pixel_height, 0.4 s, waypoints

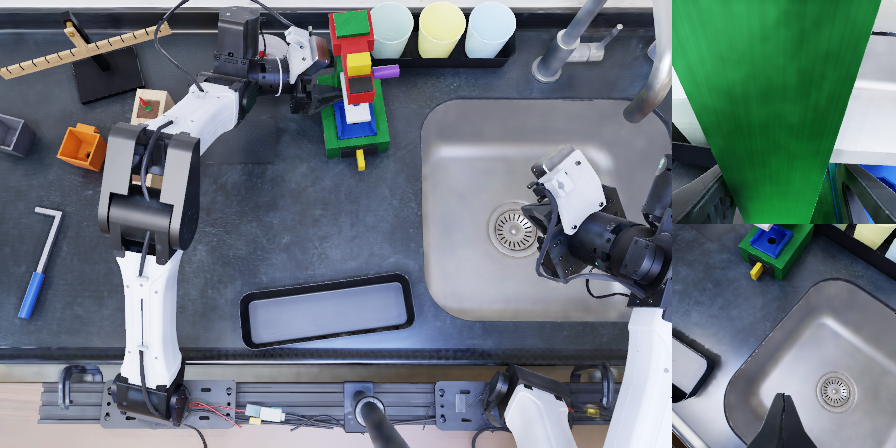R 236 648 175, -37 80 47, 79 0 61, 0. L 13 812 446, 96 24 12, 12 0 -99, 55. Camera 885, 0 97 24, 100 0 0

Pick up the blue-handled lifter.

R532213238500499500500 L337075091500499500501
